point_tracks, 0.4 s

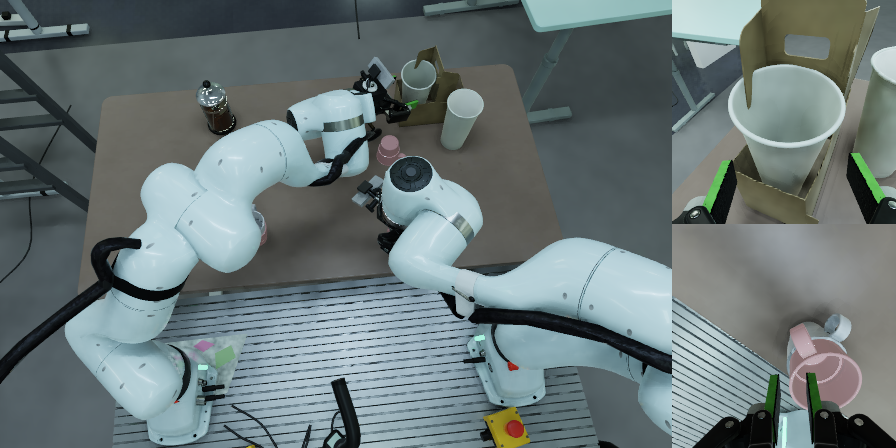R 152 36 1097, 8 34 94, 65 -73 21, 25. L 178 -339 1236, 80 -35 48, 54 77 -35, 89. Camera 1131, -2 -40 -92
0: (405.6, 221.6, 0.985)
1: (396.5, 247.1, 1.093)
2: (408.8, 232.3, 1.102)
10: (369.2, 102.4, 1.178)
11: (418.2, 106.1, 1.217)
12: (393.0, 77.4, 1.255)

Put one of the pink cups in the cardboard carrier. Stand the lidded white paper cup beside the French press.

0: (405.5, 222.6, 0.988)
1: (396.2, 247.9, 1.096)
2: (408.6, 233.0, 1.105)
10: (382.8, 97.4, 1.197)
11: (430.6, 101.1, 1.236)
12: (405.3, 73.0, 1.273)
